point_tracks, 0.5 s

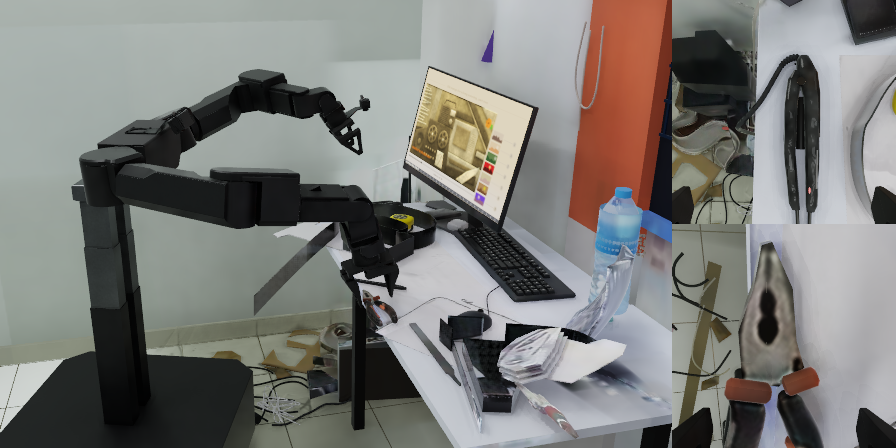R 84 157 1605, 21 90 39, 94 -30 18, 67. L 54 -223 2139, 52 73 45, 25 37 -89, 84. Camera 725, 0 -94 -34
0: (363.9, 247.7, 1.559)
1: (356.4, 303.3, 1.597)
2: (393.4, 290.4, 1.613)
10: (333.0, 113.4, 2.086)
11: (359.8, 151.6, 2.093)
12: (349.9, 141.5, 2.186)

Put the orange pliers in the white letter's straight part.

0: (363.3, 252.5, 1.561)
1: (355.2, 307.7, 1.600)
2: (392.9, 295.0, 1.616)
10: (333.0, 113.4, 2.085)
11: (359.8, 151.6, 2.092)
12: (349.9, 141.5, 2.186)
